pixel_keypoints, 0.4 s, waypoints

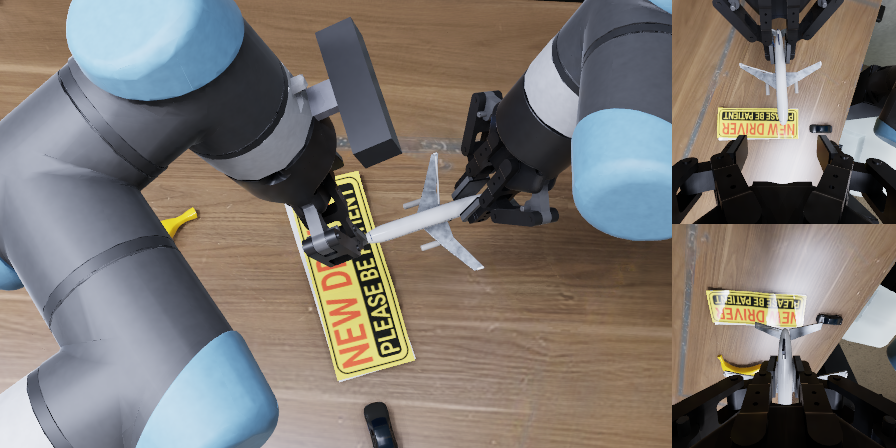R 125 -24 749, -31 45 84, 32 88 -35, 14. L 2 -19 663, 33 28 90, 26 89 -37, 62. Camera 1025, 0 -38 -92

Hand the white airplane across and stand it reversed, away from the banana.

R727366651673463627689481637 L444383500518538499489396501
